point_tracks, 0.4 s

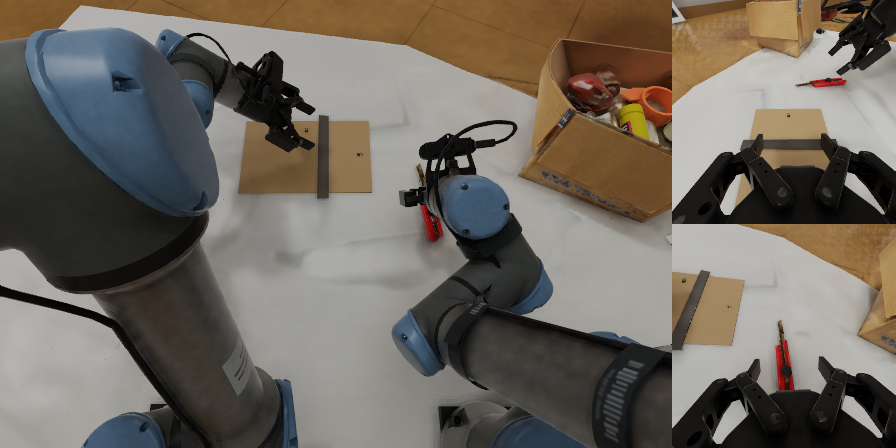R 201 -65 762, 10 -15 98, 99 -10 -12, 88. L -49 -202 810, 76 27 59, 1 91 -42, 87. Camera 745, 0 -42 -91
0: (447.2, 196.3, 0.644)
1: (408.9, 194.4, 0.768)
2: (463.6, 188.4, 0.755)
10: (263.8, 104.1, 0.740)
11: (312.6, 150.2, 0.788)
12: (313.4, 109.9, 0.833)

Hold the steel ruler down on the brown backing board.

done
